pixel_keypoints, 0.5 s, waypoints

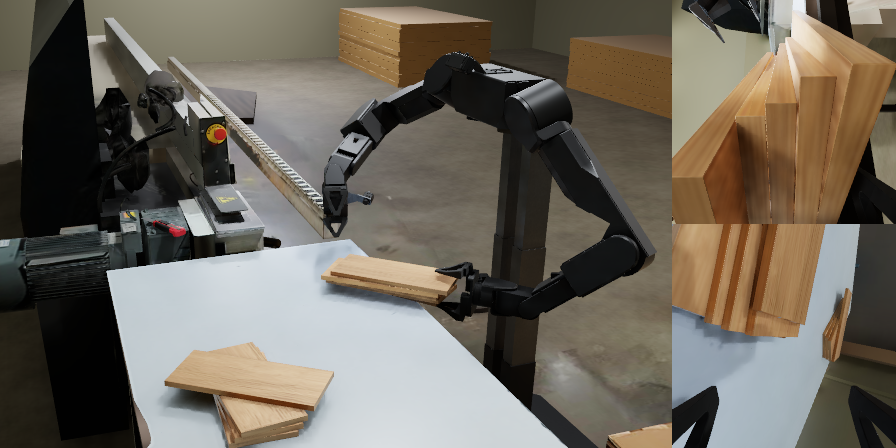R 1 -2 2093, 3 76 -65, 1 -65 -76, 84. L 255 157 1923, -92 -13 37, 0 94 34, 85. Camera 835, 0 -94 -34

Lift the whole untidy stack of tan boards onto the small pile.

R498449503499515502498481505 L641604503592618502594565503
